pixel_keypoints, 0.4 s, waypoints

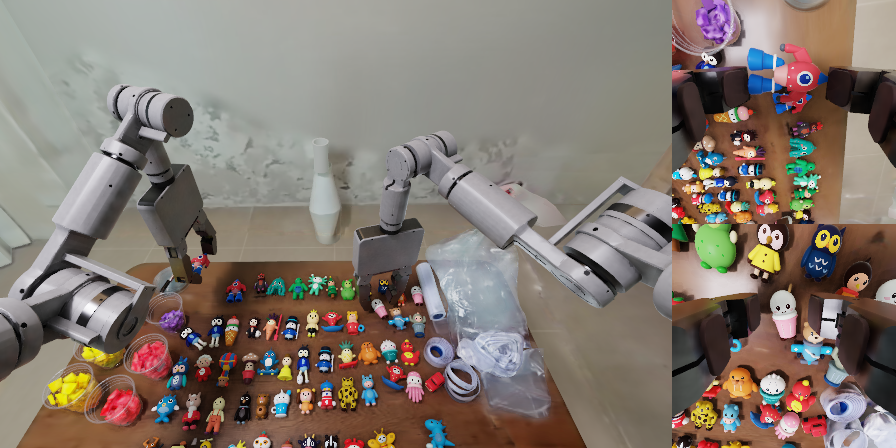R 118 216 895, 0 73 68, 97 -15 16, 63. L -360 115 864, 0 73 68, 14 -68 72, 66. Base. Camera 801, -1 -73 -68

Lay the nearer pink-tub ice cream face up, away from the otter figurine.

R546576503530619504555611502 L354517500373548497362580504 B500500500
